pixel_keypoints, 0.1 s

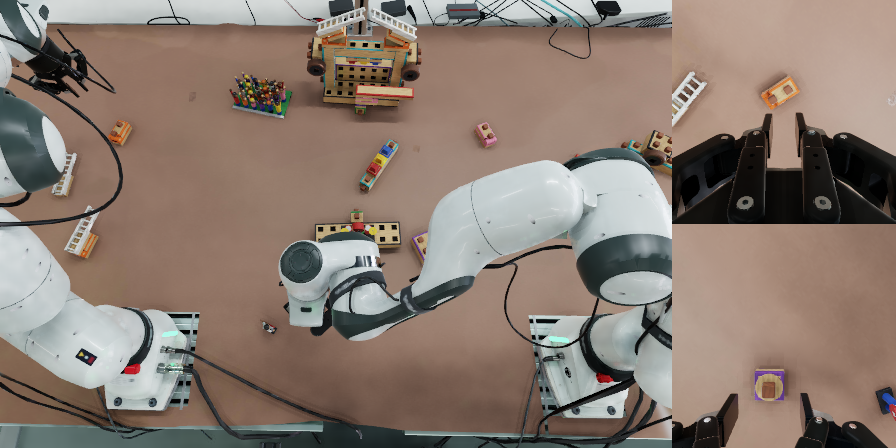R -55 176 983, 1 33 94, -74 64 -22, 55. L -638 -334 1001, 0 25 97, 77 -61 16, 23. Camera 1044, -1 -33 -95

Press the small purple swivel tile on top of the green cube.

R475594501489594500468622502 L211254499254292500236310498
